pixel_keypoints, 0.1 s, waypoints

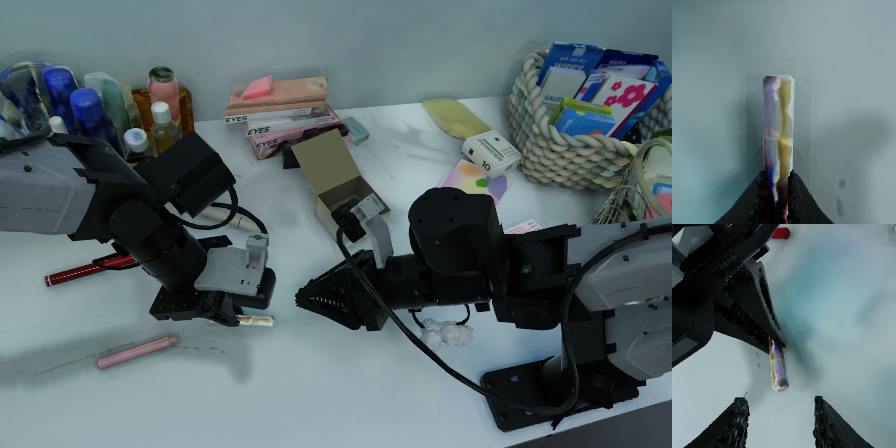R -27 80 544, -91 16 38, 34 -22 91, 34. L -129 112 579, 38 66 65, -17 74 -65, 12. Camera 574, 13 -57 -81

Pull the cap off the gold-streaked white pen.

R570589512461616509481589515 L334520494404615496409592482
